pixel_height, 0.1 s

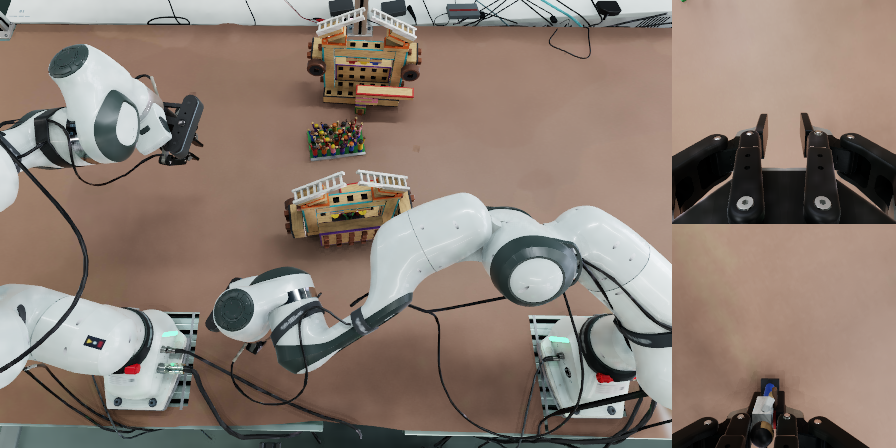R -165 1018 80, 0 100 0, 47 0 88, 17. L -335 835 471, 21 97 10, -26 16 -95, 31. Camera 1044, -1 95 33, 100 1 0

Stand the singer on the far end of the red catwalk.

R270327057500500500483 L195150209500500500501
